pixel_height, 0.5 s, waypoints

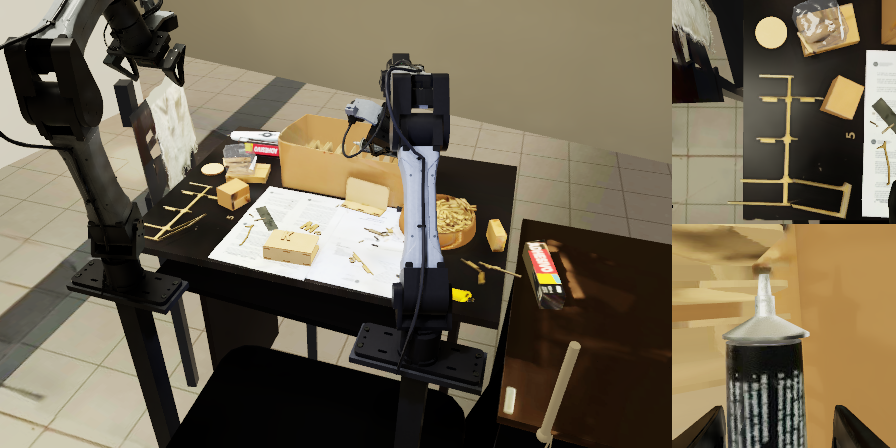R 102 617 1216, -21 85 49, 36 -40 84, 47. L -350 398 1073, 13 90 43, 96 0 -30, 98. Camera 712, 0 57 82, 100 0 0

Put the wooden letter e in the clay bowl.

R374145095498498506501 L157077315
